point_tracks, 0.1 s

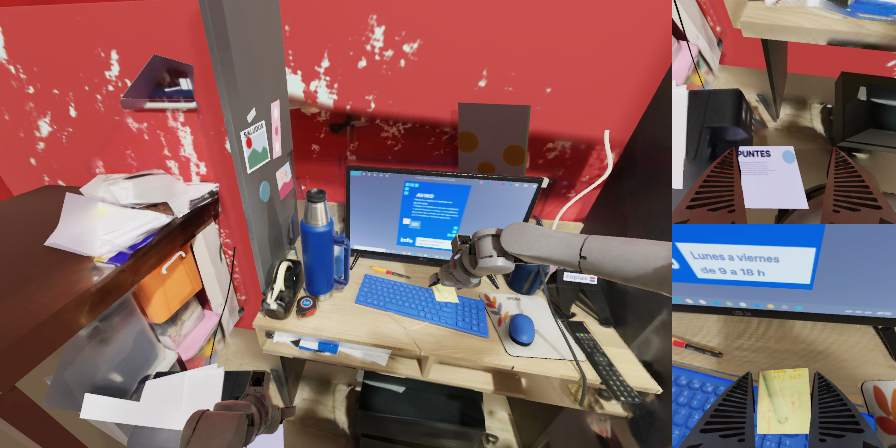R 346 194 864, 7 42 91, 99 6 -10, 78. L -184 530 775, 2 50 87, 100 1 -3, 119. Base. Camera 657, -1 -85 -53
0: (457.0, 275.5, 0.756)
1: (428.5, 283.4, 0.870)
2: (460.4, 286.0, 0.859)
10: (260.8, 414.1, 0.671)
11: (296.0, 410.3, 0.773)
12: (247.8, 408.6, 0.777)
base: (0.000, 0.000, 0.000)

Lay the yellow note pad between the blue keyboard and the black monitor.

0: (456.4, 275.8, 0.759)
1: (427.8, 283.6, 0.873)
2: (460.0, 286.2, 0.863)
10: (260.8, 414.0, 0.671)
11: (296.0, 410.2, 0.773)
12: (247.8, 408.6, 0.777)
base: (0.000, 0.000, -0.001)
